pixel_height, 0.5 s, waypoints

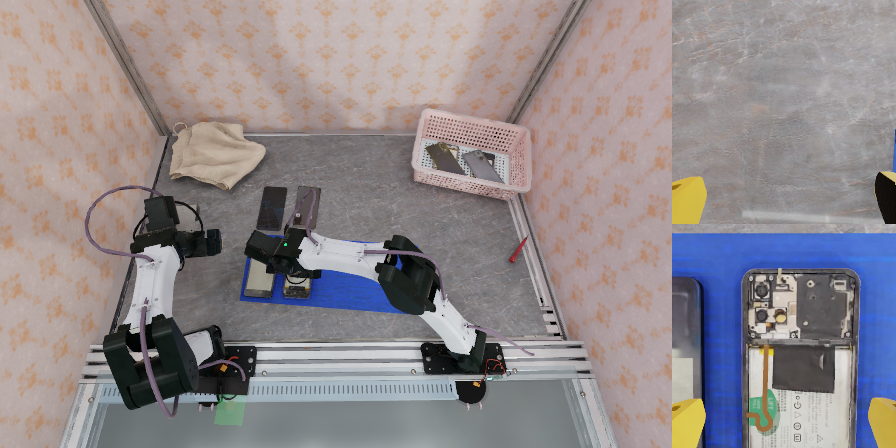R -94 902 402, -2 93 38, 100 4 -5, 85. L -345 836 431, -4 87 48, 100 0 10, 86. Camera 945, 1 86 50, 100 -2 0

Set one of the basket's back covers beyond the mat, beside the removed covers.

R320236106503493500499 L196243109500500500499
